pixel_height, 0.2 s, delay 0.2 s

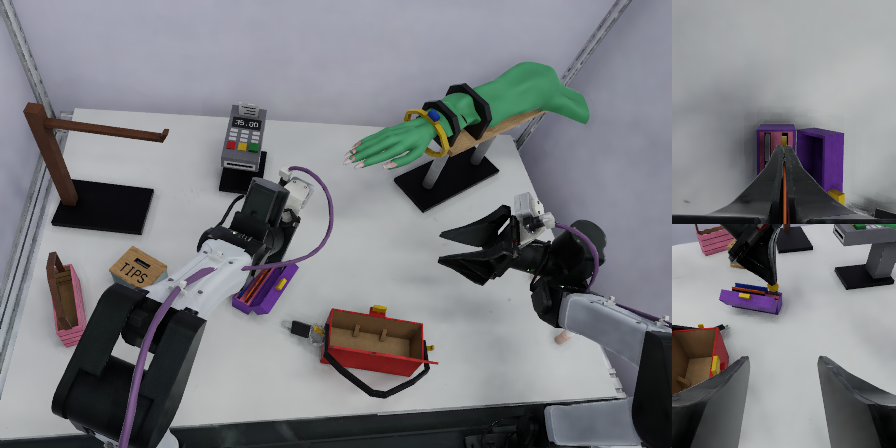R 318 653 456, -98 -3 20, 20 1 98, 50. L 31 768 492, 32 68 66, 90 0 -44, 3. Camera 859, 15 80 58, 98 -18 0

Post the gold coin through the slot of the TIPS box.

R449246205500500500499 L263241115498480499497
